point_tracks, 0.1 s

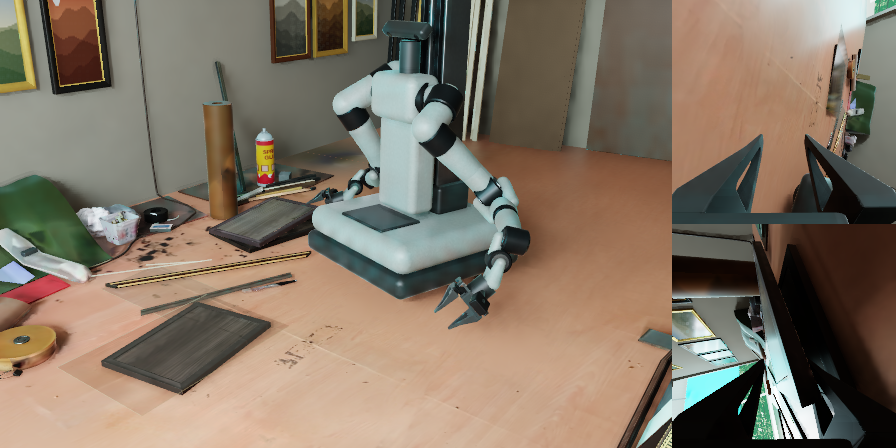R -92 -58 2532, -94 32 15, 35 88 31, 50. L 267 229 1624, -76 64 13, -65 -76 -7, 50. Camera 883, 0 -94 -34
0: (341.3, 198.8, 2.514)
1: (308.5, 200.7, 2.521)
2: (315.0, 217.0, 2.543)
10: (483.8, 286.9, 1.608)
11: (435.9, 306.6, 1.621)
12: (454.2, 328.2, 1.626)

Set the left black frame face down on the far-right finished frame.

0: (344.8, 199.6, 2.512)
1: (312.4, 204.5, 2.523)
2: (320.6, 220.2, 2.544)
10: (483.8, 286.9, 1.608)
11: (435.9, 306.7, 1.621)
12: (454.2, 328.2, 1.626)
